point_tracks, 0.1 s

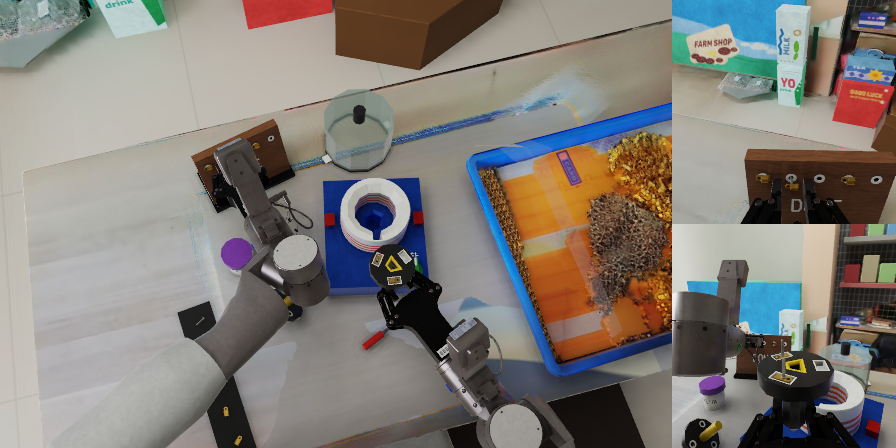R 73 70 873, -59 -76 29, 81 -55 22, 20. L -171 -91 988, -45 -61 65, 87 -46 17, 19. Camera 985, 0 -36 -93
0: (442.7, 343.2, 0.839)
1: (377.0, 282.0, 0.869)
2: (399.4, 266.0, 0.877)
10: (256.5, 211.8, 0.910)
11: (239.9, 161.0, 0.991)
12: (217.5, 172.1, 0.984)

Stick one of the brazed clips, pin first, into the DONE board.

0: (442.6, 343.3, 0.839)
1: (382.5, 278.0, 0.871)
2: (393.8, 270.0, 0.875)
10: (257.7, 220.6, 0.920)
11: (235.8, 169.3, 0.995)
12: (224.5, 174.7, 0.992)
